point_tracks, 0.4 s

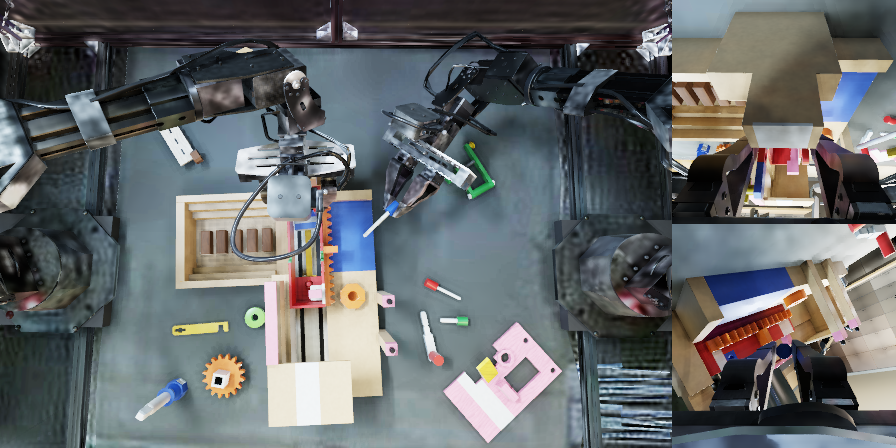R 93 -32 606, -54 81 20, 65 56 -51, 13. L -50 -24 587, 1 64 77, 100 -4 2, 44. Camera 699, 0 -12 -99
0: (443.2, 136.2, 0.582)
1: (388.8, 197.4, 0.615)
2: (404.4, 208.9, 0.598)
10: (296.0, 143.9, 0.495)
11: (324.2, 207.4, 0.588)
12: (281.2, 208.9, 0.586)

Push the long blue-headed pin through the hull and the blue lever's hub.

0: (452.2, 148.8, 0.580)
1: (389.7, 202.1, 0.608)
2: (396.4, 209.4, 0.594)
10: (296.2, 143.9, 0.495)
11: (320.5, 207.5, 0.588)
12: (284.8, 208.8, 0.586)
